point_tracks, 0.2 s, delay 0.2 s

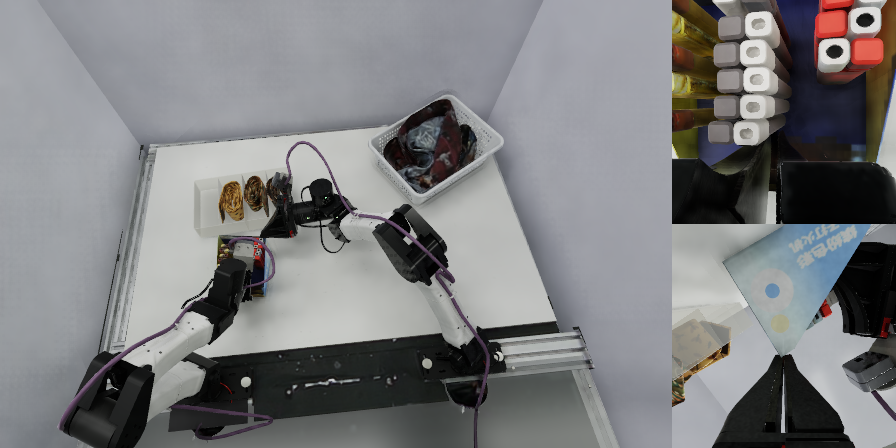R -189 20 1000, -99 17 4, 6 52 -85, 0. L -254 152 1020, -3 -34 94, 99 10 7, 7. Camera 987, -2 -48 -87
0: (309.1, 224.1, 0.995)
1: (264.9, 229.7, 1.008)
2: (264.1, 233.8, 0.991)
10: (231.6, 304.4, 0.908)
11: (246.8, 280.7, 1.021)
12: (236.8, 279.8, 1.019)

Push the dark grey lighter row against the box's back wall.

0: (310.4, 226.7, 1.001)
1: (266.9, 233.2, 1.018)
2: (266.0, 237.0, 1.000)
10: (233.1, 296.2, 0.918)
11: (247.5, 269.5, 1.027)
12: (237.8, 268.6, 1.025)
